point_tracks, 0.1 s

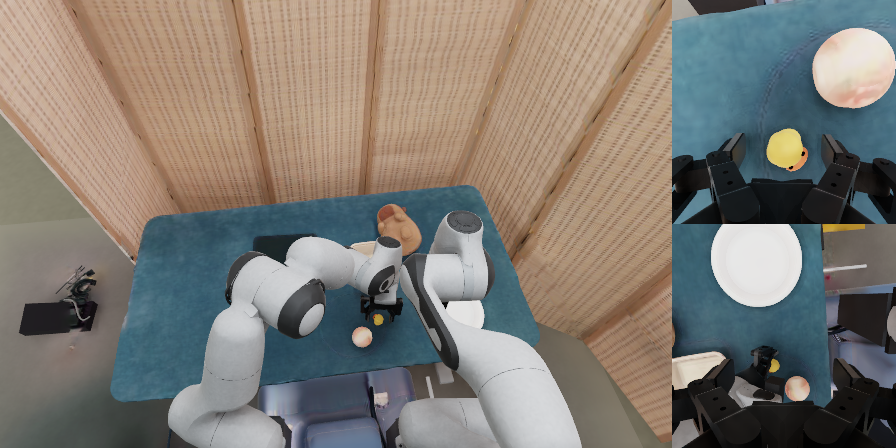R 264 181 1036, 2 57 82, 1 82 -57, 85. L 146 318 1283, -2 82 58, -100 -5 4, 66. Camera 1262, 0 -57 -82
0: (442.4, 269.8, 0.938)
1: (430.1, 273.4, 1.066)
2: (436.0, 309.0, 1.006)
10: (382.5, 293.2, 1.214)
11: (366.5, 317.8, 1.285)
12: (392.1, 319.3, 1.282)

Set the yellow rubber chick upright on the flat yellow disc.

10: (382.5, 293.3, 1.214)
11: (367.0, 317.9, 1.285)
12: (391.4, 319.3, 1.282)
